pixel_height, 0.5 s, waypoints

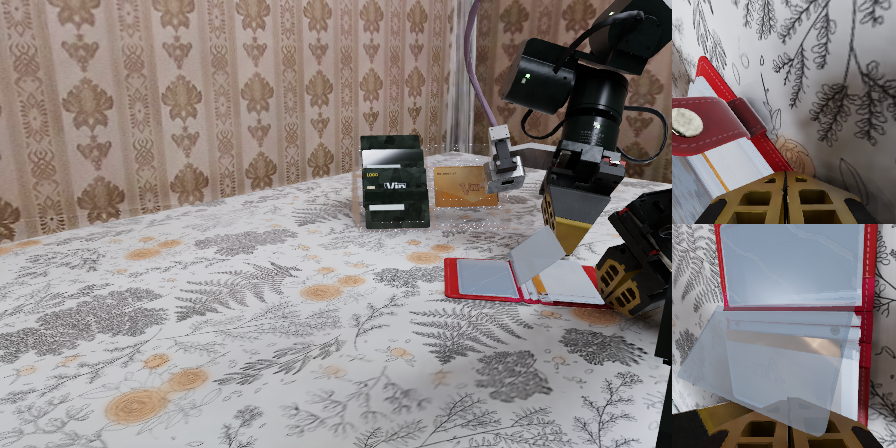R 237 190 545, -31 81 -50, 19 56 80, 0. L 257 215 469, -29 78 56, 35 63 -69, 0. Camera 228, 0 30 95, 100 0 0

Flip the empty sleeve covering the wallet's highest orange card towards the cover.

R563245031502501496500 L617303006496500501500
